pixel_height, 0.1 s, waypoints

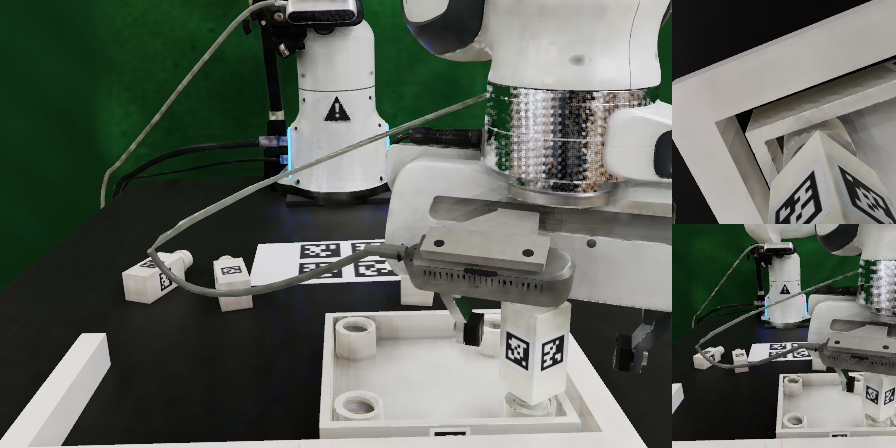R 123 202 374, -2 100 0, -93 -2 38, 79. Camera 283, -1 31 95, 100 3 0

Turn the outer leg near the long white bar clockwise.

R533325085501396498501
